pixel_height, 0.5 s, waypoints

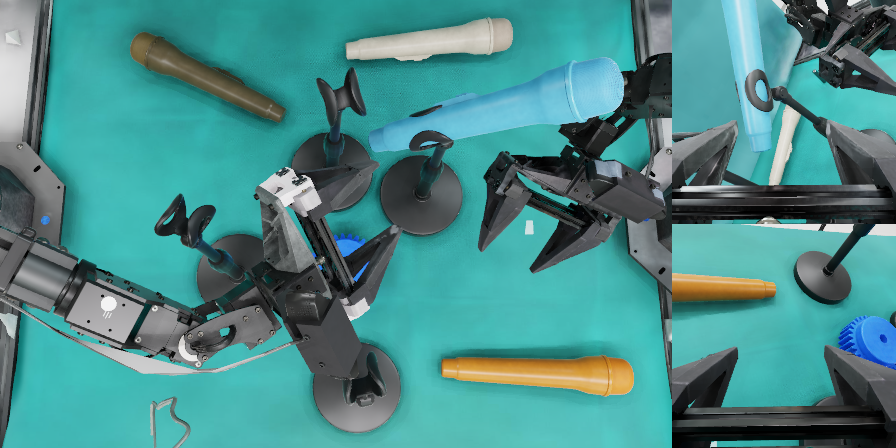R 202 687 105, -45 51 -73, -89 -34 31, 69. L 38 541 130, 78 18 60, 34 68 -65, 70. Camera 798, -1 98 20, 100 1 0

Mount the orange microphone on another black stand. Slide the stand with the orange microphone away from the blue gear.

R522294100532434502501 L345275203487500490501
